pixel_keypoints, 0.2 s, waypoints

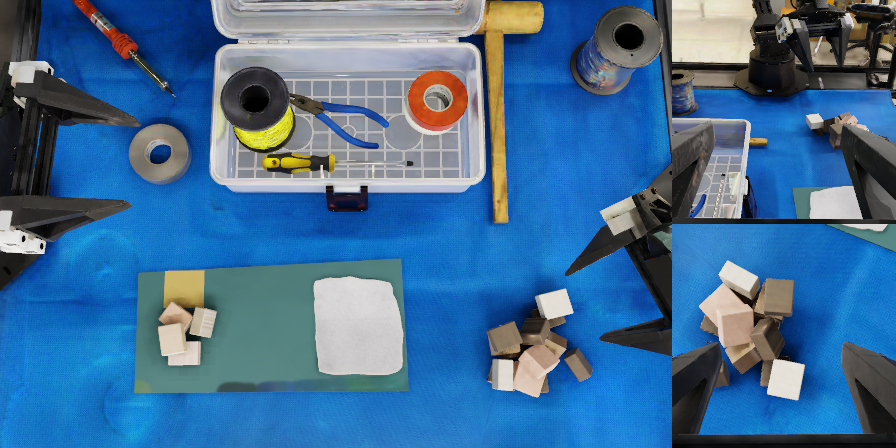R 250 76 621, -58 41 70, -43 -89 16, 63. L -177 -51 521, 100 3 -3, -4 97 -23, 63. Camera 785, -1 -20 -98

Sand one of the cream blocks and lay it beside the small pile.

R867569493782694502737581503
